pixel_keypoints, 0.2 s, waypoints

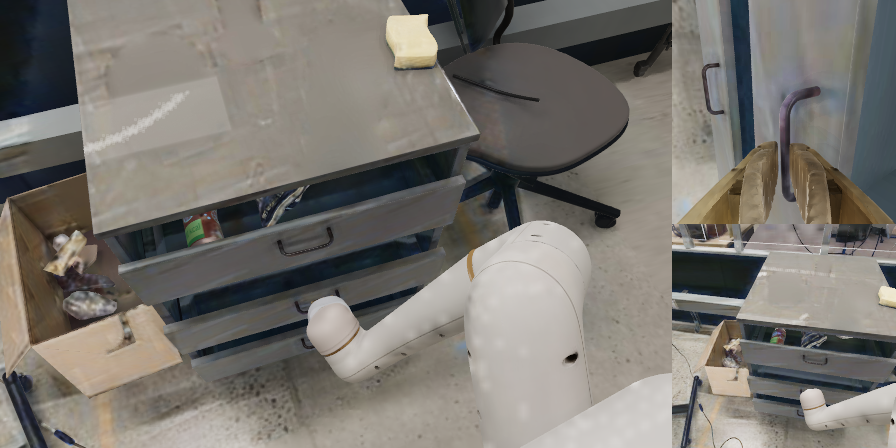R -30 177 1145, -17 -5 98, -25 -96 -10, 8. Camera 682, 0 -52 -86

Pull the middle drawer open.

R500670485491655486489641487
